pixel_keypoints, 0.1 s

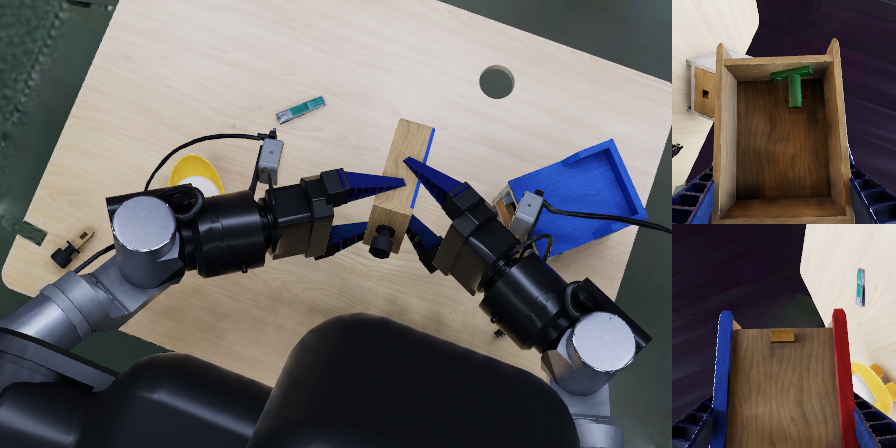R 81 -46 1054, -62 -72 32, -13 50 86, 88. L 62 -24 1038, 94 -23 26, 12 -50 -86, 88. Camera 1226, 0 -16 -99

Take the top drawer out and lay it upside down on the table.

R636552500574417518563463484 L456504501563427493547509505
